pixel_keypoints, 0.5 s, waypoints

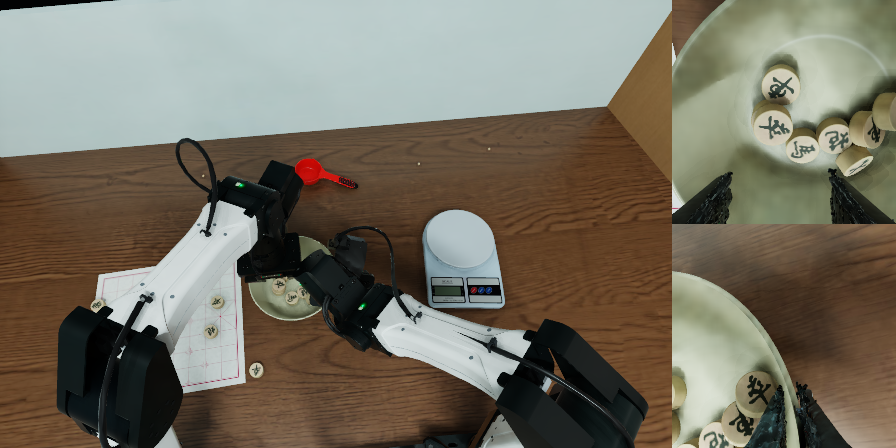R -1 95 766, -14 -20 97, 98 14 17, 8. L -107 89 737, 3 48 88, 99 -12 3, 39. Camera 813, -2 -50 -87

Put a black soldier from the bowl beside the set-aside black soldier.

R509610500494574501505576499 L433554579459587568426593567
